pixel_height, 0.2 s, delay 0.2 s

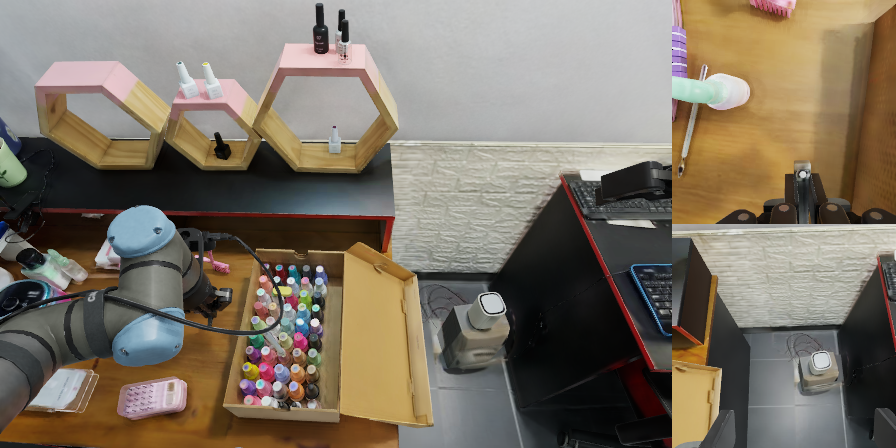R 367 348 290, 1 88 47, 100 1 -4, 88. L -265 689 288, 0 100 7, 100 0 6, 10. Camera 797, -1 81 59, 100 1 0

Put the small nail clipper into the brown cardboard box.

L259306147501506501490
